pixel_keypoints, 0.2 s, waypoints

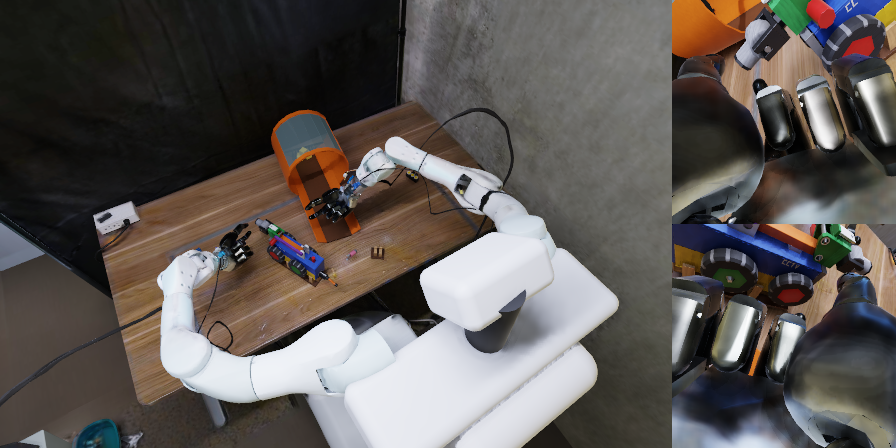R -86 -37 1325, -96 27 1, -15 -52 -84, 45, tips 32 -130 246, 35 -186 246, 32 -137 143, 51 -142 133, 63 -143 118. L -290 19 1296, 59 -67 45, 4 59 81, 32, tips -43 145 235, -42 185 235, -17 148 143, 1 156 132, 19 160 122. Camera 1249, 0 -55 -83

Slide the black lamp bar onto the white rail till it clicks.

R526460518495480529490469519t500500500i500501500m500500500 L384548495413517498409501491t500501500i500499500l500500500
